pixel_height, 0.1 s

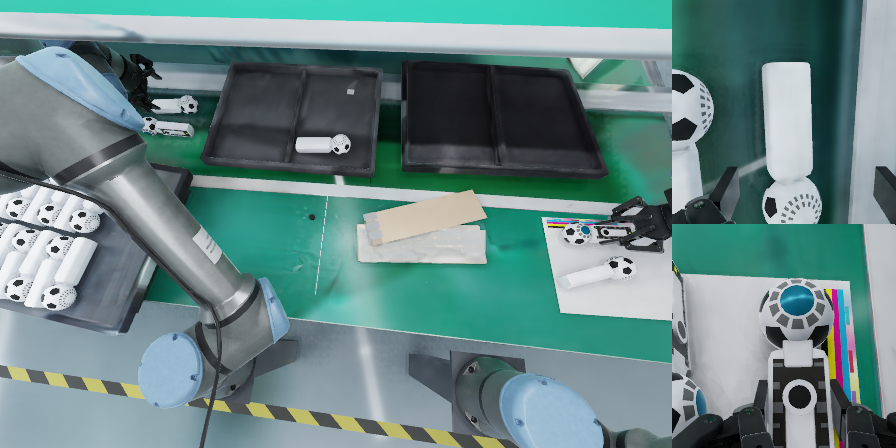R 641 731 248, -61 79 2, 2 -1 100, 43. L -598 678 722, 5 92 40, 10 -40 91, 88. Camera 760, -5 93 37, 100 5 0

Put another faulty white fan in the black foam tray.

R605227054500512496460 L159094082500500500499
